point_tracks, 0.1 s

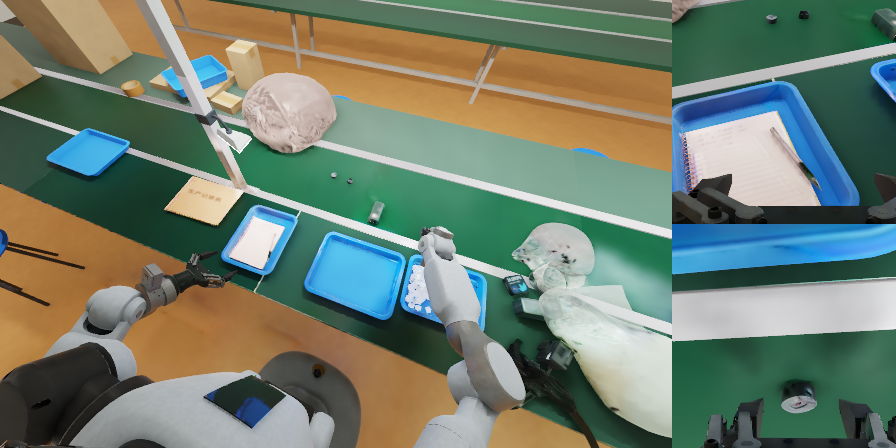R 401 35 1020, 32 -14 94, -89 -38 24, 54. L -352 120 806, 50 -26 82, 78 54 -30, 102. Camera 922, -2 -51 -86
0: (434.6, 237.8, 0.907)
1: (441.9, 235.9, 1.011)
2: (424.1, 228.9, 1.029)
10: (192.1, 276.8, 0.707)
11: (240.6, 271.9, 0.787)
12: (216.3, 250.0, 0.825)

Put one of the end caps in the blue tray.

0: (435.2, 237.4, 0.906)
1: (442.2, 235.6, 1.010)
2: (424.5, 228.5, 1.028)
